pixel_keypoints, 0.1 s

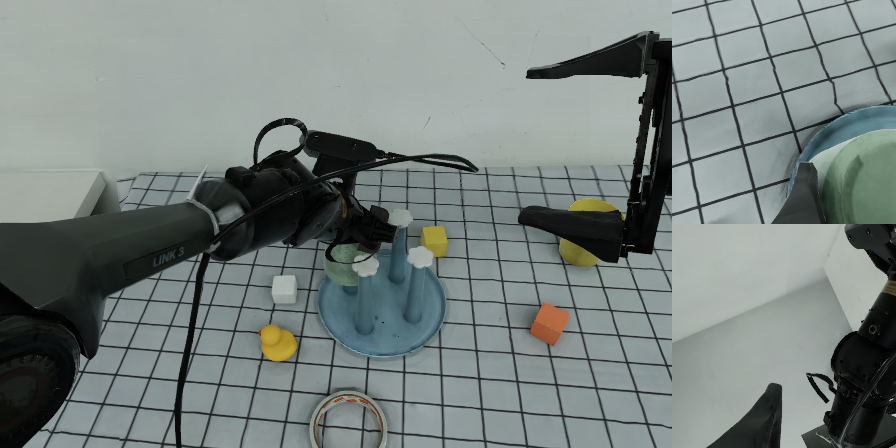R 154 -55 359, -88 -10 47, 10 92 38, 100. L 19 1 617, 26 11 96, 93 25 -28, 59. Camera 586, -4 -68 -73

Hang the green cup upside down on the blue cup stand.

R886397500710260497700504502 L488483500548515497482488503
